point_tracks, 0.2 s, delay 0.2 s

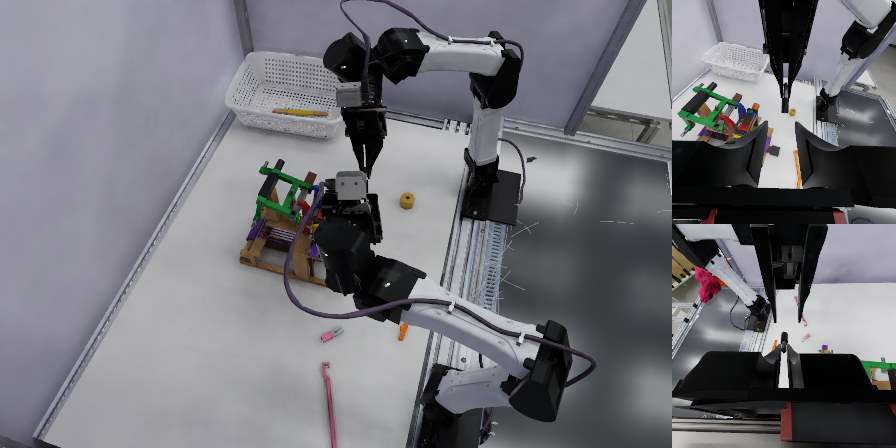R 54 -100 925, -7 94 -32, -98 -1 21, 6. L 43 -38 896, 13 -78 61, 98 0 -22, 38. Camera 1074, -1 -57 -82
0: (368.5, 113.2, 0.964)
1: (372.2, 169.9, 0.923)
2: (358.2, 170.1, 0.928)
10: (352.5, 257.7, 0.822)
11: (376.2, 202.4, 0.889)
12: (344.4, 202.8, 0.902)

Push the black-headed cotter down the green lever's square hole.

0: (367.4, 114.0, 0.966)
1: (369.2, 170.9, 0.926)
2: (358.5, 171.1, 0.931)
10: (352.4, 257.7, 0.822)
11: (375.8, 202.5, 0.890)
12: (344.6, 202.8, 0.902)
